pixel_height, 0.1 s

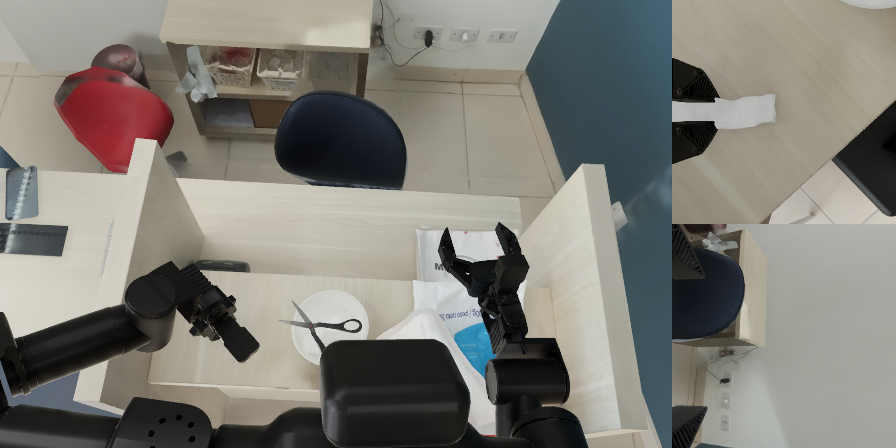R 295 1028 469, -12 24 96, 99 3 12, 103. L -214 1158 279, -1 100 0, -73 0 -69, 16. Camera 1432, 2 91 41, 100 -2 0

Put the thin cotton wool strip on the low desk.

L221327284500500500484
